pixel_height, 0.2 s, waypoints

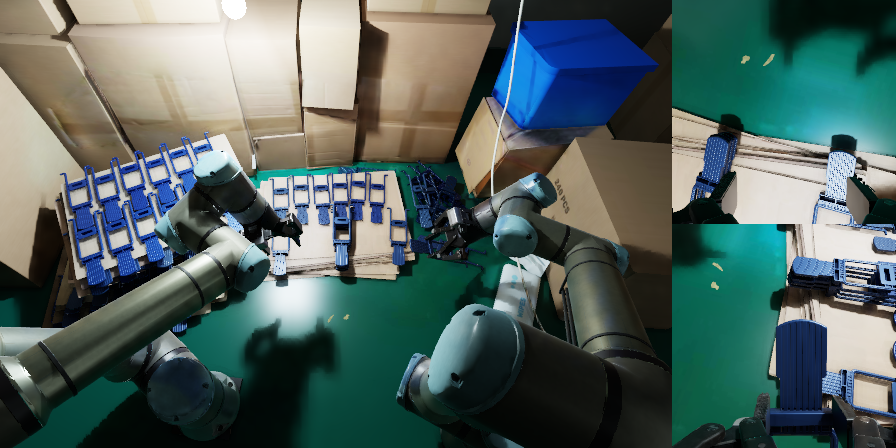R 271 823 499, -52 85 7, -10 -14 98, 47. L -119 785 472, 31 95 3, -94 31 -17, 77. Camera 992, 2 82 57, 100 -2 0

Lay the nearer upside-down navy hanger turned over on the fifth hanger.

R428240197509484525481 L297244212496488479499
